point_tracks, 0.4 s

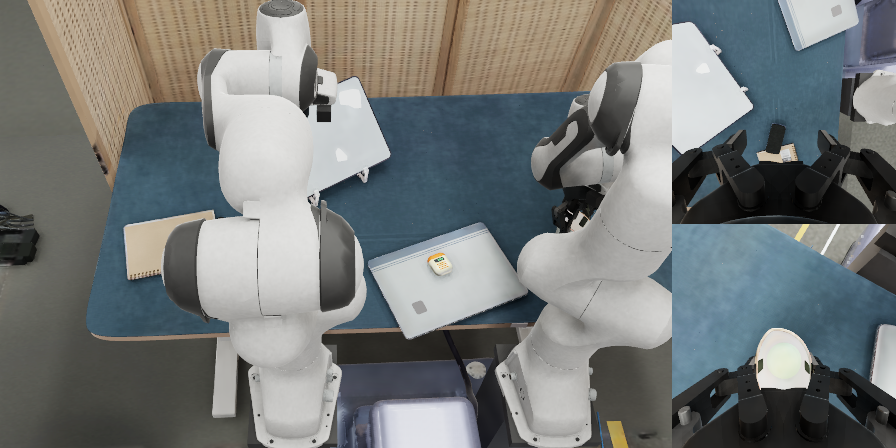R 535 6 1448, 13 75 65, -85 42 -31, 49. L -86 -134 1258, -1 61 79, -1 79 -61, 85. Camera 1251, 0 -59 -81
0: (581.0, 184.8, 1.370)
1: (586.1, 220.4, 1.459)
2: (563.4, 233.5, 1.437)
10: (288.4, 108.8, 1.164)
11: (290.2, 175.2, 1.226)
12: (293.1, 136.2, 1.291)

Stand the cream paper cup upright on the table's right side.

0: (578.4, 190.9, 1.388)
1: (577.4, 229.2, 1.471)
2: (567.8, 234.8, 1.462)
